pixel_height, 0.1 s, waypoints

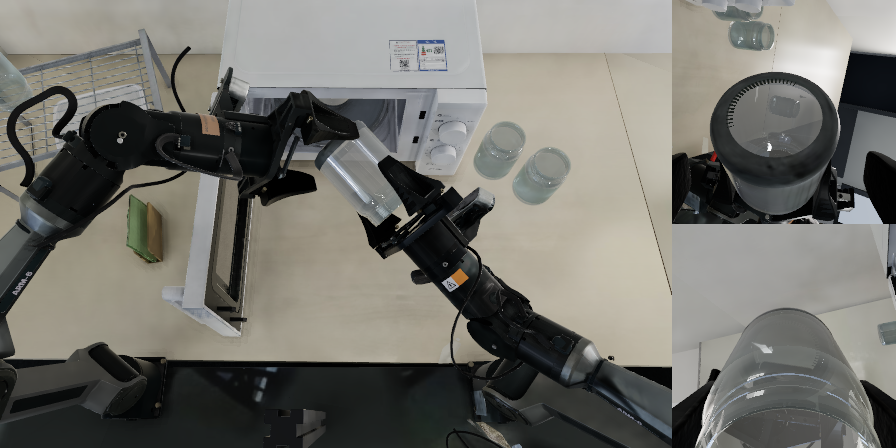R 39 506 258, -67 -24 70, -38 92 -5, 75. L -21 474 277, 84 51 17, 49 -86 16, 99. Camera 866, -2 93 38, 100 2 0

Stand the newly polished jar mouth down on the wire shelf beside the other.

R375184360500500501459 L346158382501500499501
